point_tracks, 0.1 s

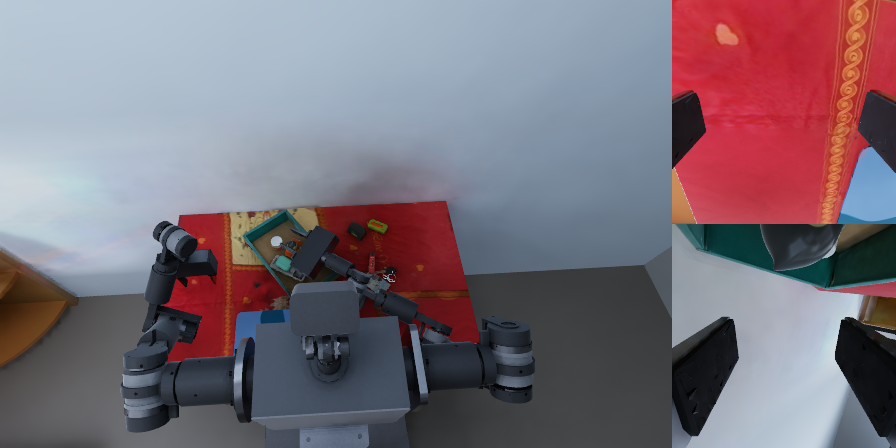R -158 49 1323, -77 -36 53, -54 80 -25, 53. L -444 185 1278, 2 55 84, 100 -9 3, 86. Camera 1268, -2 -53 -85
0: (315.8, 252.6, 1.260)
1: (295.4, 229.9, 1.332)
2: (283.1, 247.4, 1.314)
10: (187.4, 263.7, 1.177)
11: (216.2, 279.2, 1.279)
12: (183.5, 282.1, 1.276)

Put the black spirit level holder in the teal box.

0: (320.4, 248.3, 1.250)
1: (300.6, 226.7, 1.328)
2: (289.8, 245.1, 1.317)
10: (187.4, 263.7, 1.177)
11: (216.2, 279.3, 1.279)
12: (183.4, 282.2, 1.276)
